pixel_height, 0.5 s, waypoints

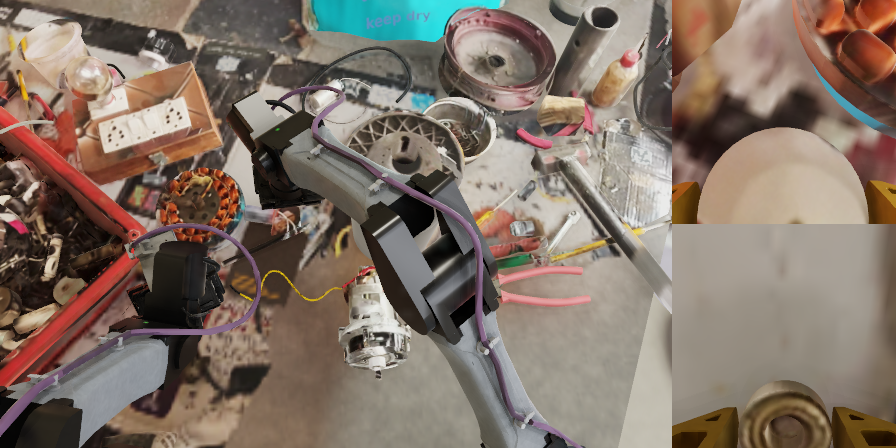R -87 769 435, -7 96 28, 99 3 14, 37. L -255 769 287, -30 73 62, 91 2 42, 68. Camera 784, -1 90 44, 100 2 0

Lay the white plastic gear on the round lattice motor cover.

R287140109520498508484 L176263107503515496485
